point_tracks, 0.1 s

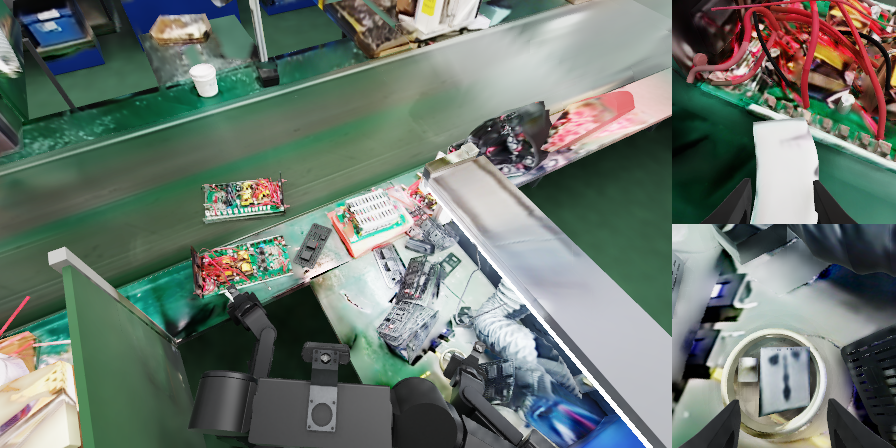R 386 429 1095, 26 3 97, 87 43 -25, 47. L -343 260 1230, -57 -18 80, 74 -55 39, 32. Camera 1227, 3 -56 -83
0: (465.7, 379.6, 0.979)
1: (451.7, 358.6, 1.103)
2: (472.7, 370.1, 1.087)
10: (249.1, 312.9, 1.133)
11: (242.5, 294.9, 1.240)
12: (229.7, 304.4, 1.220)

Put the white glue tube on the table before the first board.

0: (465.7, 379.6, 0.979)
1: (451.7, 358.6, 1.103)
2: (472.8, 370.2, 1.086)
10: (248.9, 314.3, 1.138)
11: (241.0, 297.2, 1.242)
12: (231.0, 304.8, 1.226)
